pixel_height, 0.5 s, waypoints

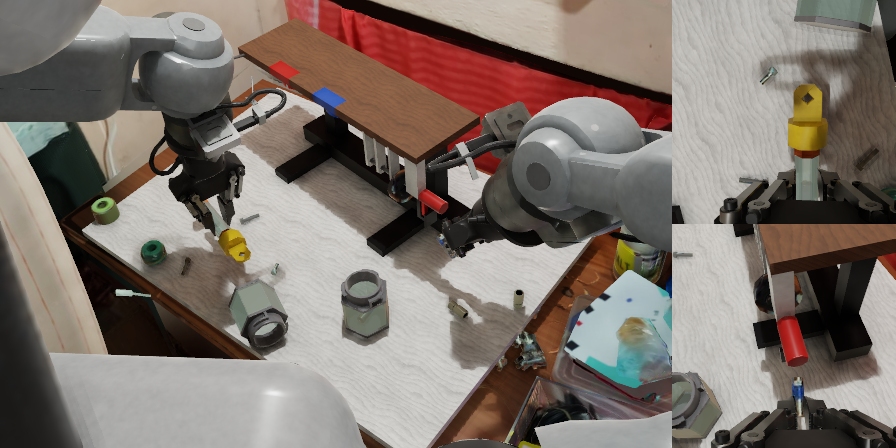R 63 630 584, -29 82 49, 88 4 47, 9. L -233 660 681, -9 98 15, -84 0 -55, 20. Camera 736, -8 70 71, 99 12 0

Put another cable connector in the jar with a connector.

R444256106500492500491 L220227076500500500489
